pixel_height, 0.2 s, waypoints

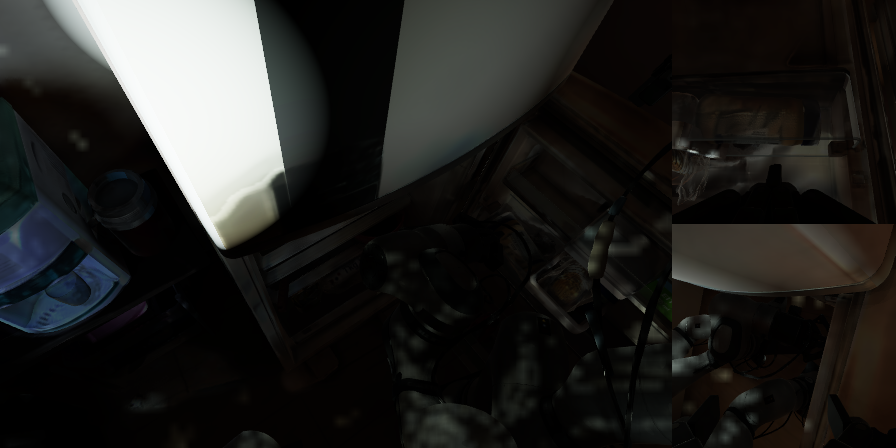R 405 407 415, -56 75 -34, 48 63 61, 89. L 320 732 385, 76 50 41, -47 1 88, 0. Camera 906, 0 87 49, 100 0 0

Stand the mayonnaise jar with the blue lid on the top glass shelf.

R637103499500500500501 L500225169498497502500
